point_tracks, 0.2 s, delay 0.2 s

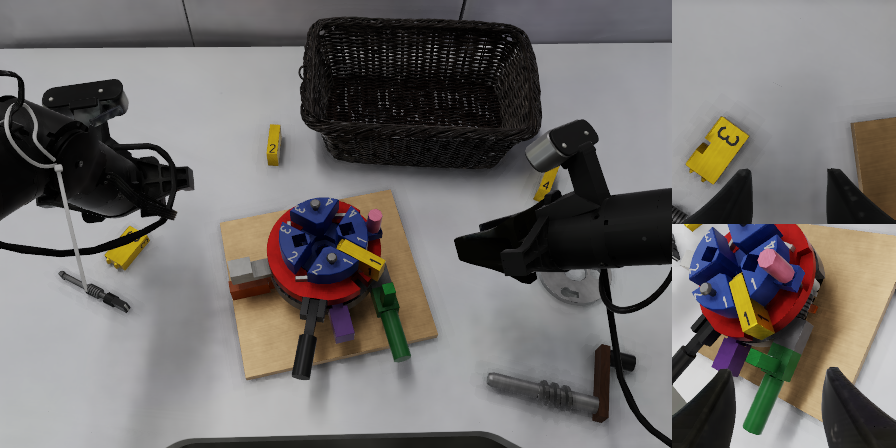R 134 15 591, -71 9 70, 65 -29 70, 39. L -204 -27 668, 4 12 99, 99 -12 -2, 30. Camera 698, 1 -50 -87
0: (611.2, 230.1, 0.507)
1: (463.9, 250.6, 0.571)
2: (495.5, 231.2, 0.612)
10: (93.5, 176.2, 0.549)
11: (164.5, 195.3, 0.668)
12: (117.3, 201.3, 0.669)

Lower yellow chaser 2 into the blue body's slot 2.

0: (662.3, 211.8, 0.477)
1: (494.0, 214.5, 0.525)
2: (520.4, 203.3, 0.572)
10: (156.6, 160.5, 0.593)
11: (205.5, 167.5, 0.714)
12: (159.5, 170.3, 0.712)
